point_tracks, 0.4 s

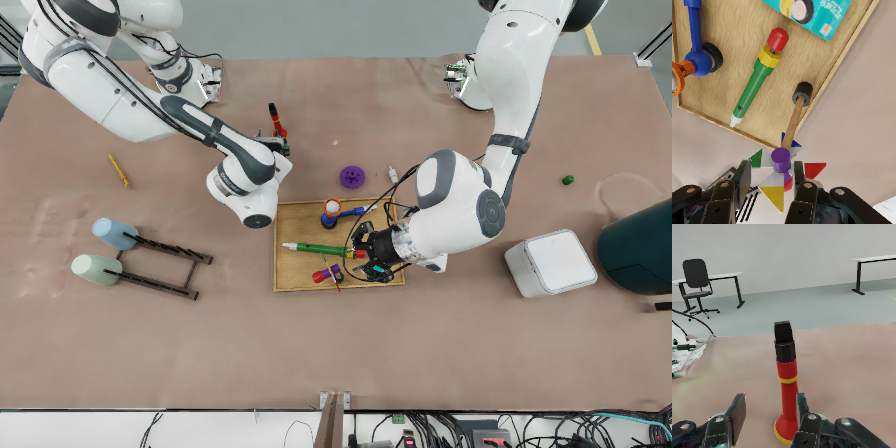R -209 -281 986, -5 -79 62, 100 -1 7, 43. L 43 85 741, -54 29 79, 39 92 -8, 36. Camera 933, -2 -34 -94
0: (265.9, 159.4, 0.912)
1: (258.9, 133.9, 0.984)
2: (279.3, 134.1, 0.989)
10: (388.7, 248.2, 0.647)
11: (359.2, 271.3, 0.739)
12: (349.7, 249.1, 0.744)

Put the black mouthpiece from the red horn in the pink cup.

0: (268.5, 157.3, 0.919)
1: (263.1, 130.6, 0.988)
2: (283.0, 130.3, 0.987)
10: (388.1, 249.3, 0.648)
11: (358.7, 272.2, 0.741)
12: (349.2, 250.2, 0.745)
